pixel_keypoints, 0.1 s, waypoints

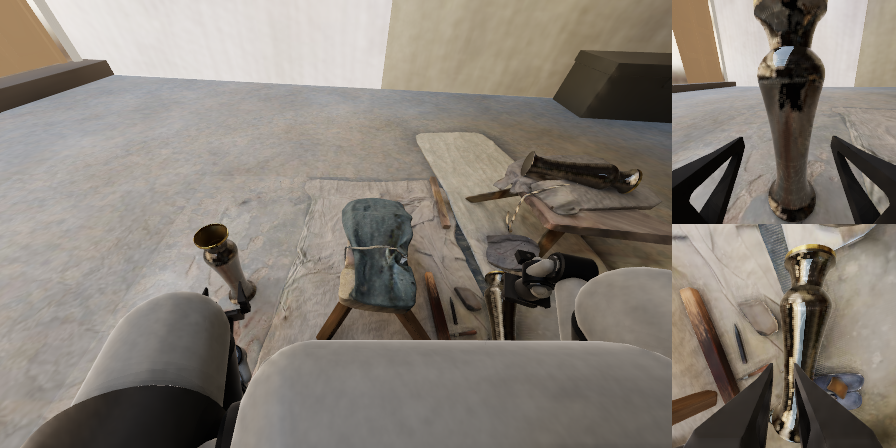R 497 210 679, 10 47 88, 94 23 -24, 21. L -326 187 680, -22 -81 54, 97 -16 16, 89. Base. Camera 784, 1 -70 -71

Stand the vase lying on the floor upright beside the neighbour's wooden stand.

R700592497664605498683612495 L387661501410589501367602499 B500500500
